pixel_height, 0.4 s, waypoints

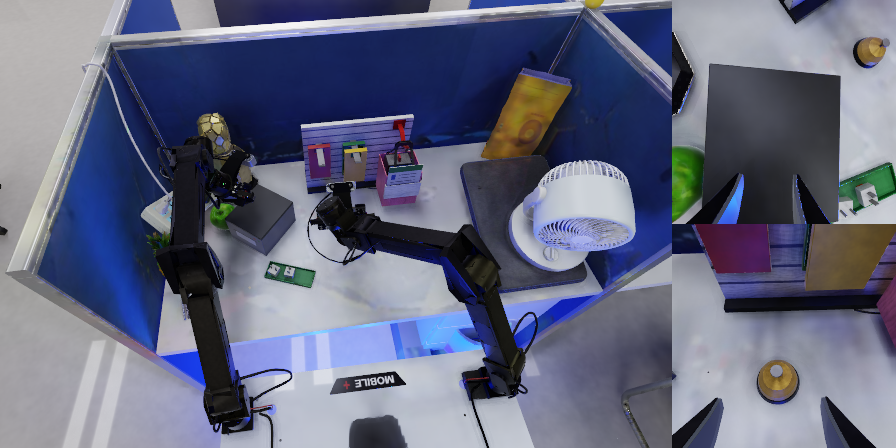R 11 832 609, -10 58 81, 99 0 12, 59. L -241 780 614, 40 87 31, 84 -21 -50, 31. Camera 939, 0 83 56, 100 0 0

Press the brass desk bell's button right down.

done
